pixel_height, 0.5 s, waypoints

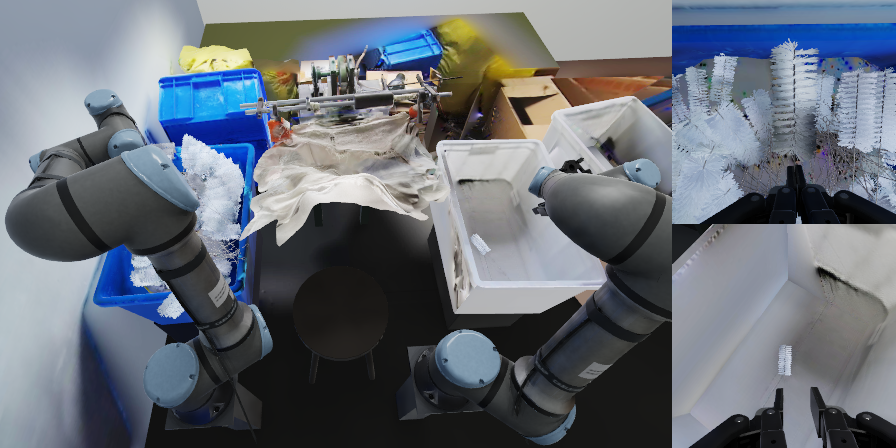R 624 920 665, -25 91 35, 82 0 58, 27. L -553 862 714, 0 100 0, -5 0 100, 3. Camera 994, -1 83 55, 100 1 0

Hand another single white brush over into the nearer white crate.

R521187122502491500499 L157186132500500500497
